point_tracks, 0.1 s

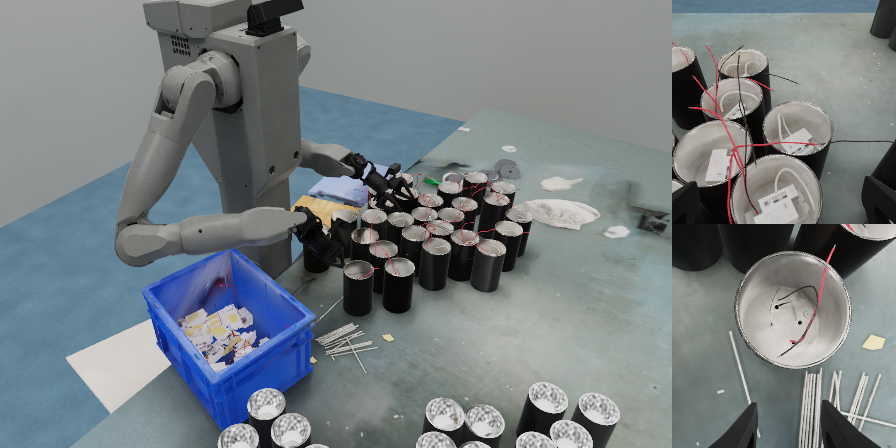R 4 118 1606, 48 60 64, 61 30 -73, 35. L 230 -69 1782, 77 61 -22, -57 47 -68, 90. Camera 1212, 0 -83 -56
0: (317.4, 240.1, 1.529)
1: (331.9, 259.9, 1.626)
2: (343.0, 266.4, 1.586)
10: (376.9, 182.2, 1.808)
11: (397.0, 210.7, 1.745)
12: (412.7, 196.2, 1.819)

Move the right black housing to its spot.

0: (327.4, 237.9, 1.534)
1: (335.5, 258.2, 1.636)
2: (349.1, 264.3, 1.601)
10: (376.9, 182.2, 1.808)
11: (397.1, 210.7, 1.745)
12: (412.7, 196.2, 1.819)
